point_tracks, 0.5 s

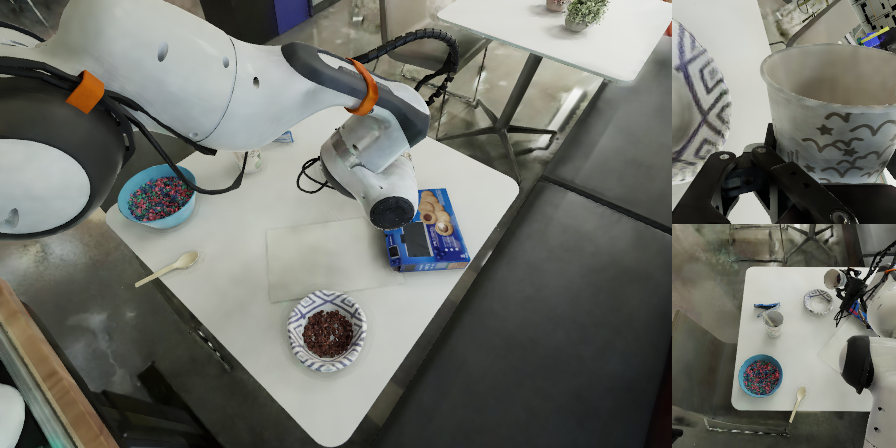R 120 -215 777, 10 -58 81, 53 -65 -54, 72. Camera 650, -1 -57 -82
0: (388.7, 153.7, 0.680)
1: (375.5, 148.0, 0.802)
2: (399.7, 116.4, 0.752)

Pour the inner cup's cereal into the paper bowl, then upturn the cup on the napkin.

0: (394.8, 153.0, 0.698)
1: (382.3, 149.6, 0.821)
2: (402.3, 116.2, 0.771)
